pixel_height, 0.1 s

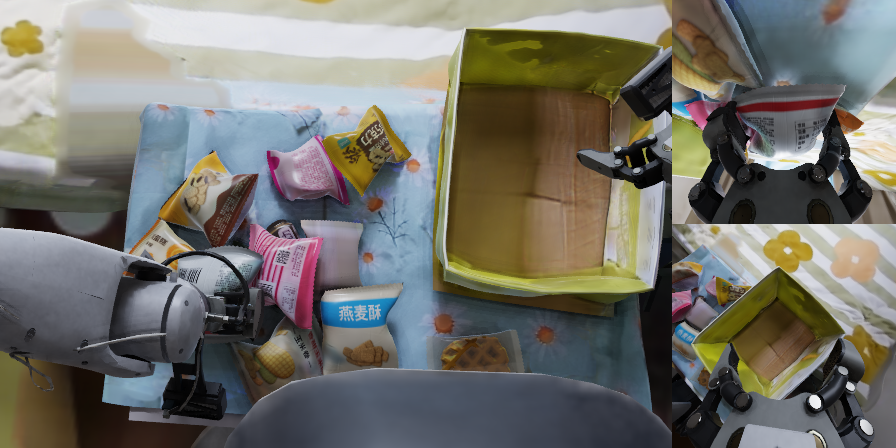R 303 812 249, -48 67 56, 76 -1 65, 121. L -154 996 56, 13 99 10, -99 12 10, 104. Camera 1054, 0 99 16, 100 0 0

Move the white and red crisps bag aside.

R620116243500500500500 L213308060500500500496
